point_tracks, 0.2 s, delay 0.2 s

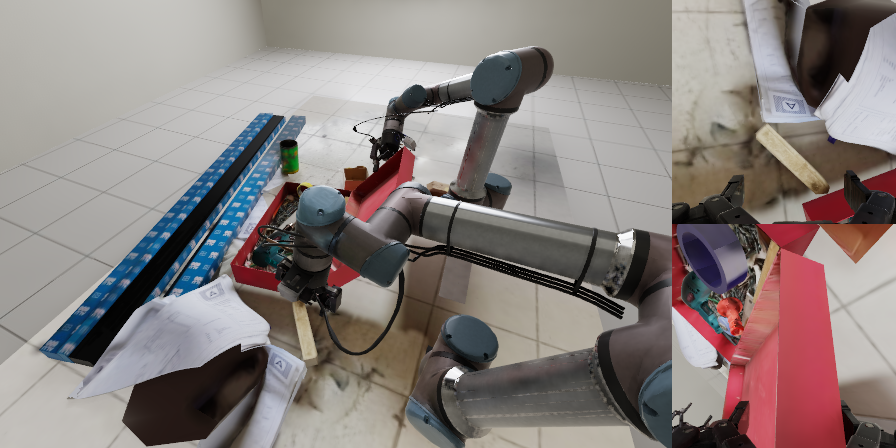R 178 -181 1209, -21 94 -25, 80 31 51, 78. L -69 178 739, -15 68 72, -86 -44 24, 87. Camera 872, 0 -75 -66
0: (389.5, 146.8, 1.239)
1: (374.2, 170.1, 1.184)
2: (393.2, 180.4, 1.234)
10: (310.4, 271.8, 0.653)
11: (286.0, 290.5, 0.752)
12: (325.7, 314.2, 0.726)

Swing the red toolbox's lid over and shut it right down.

0: (383.0, 139.7, 1.232)
1: (365.5, 163.6, 1.186)
2: (388.3, 172.7, 1.217)
10: (310.4, 271.8, 0.653)
11: (285.9, 290.5, 0.752)
12: (325.7, 314.2, 0.726)
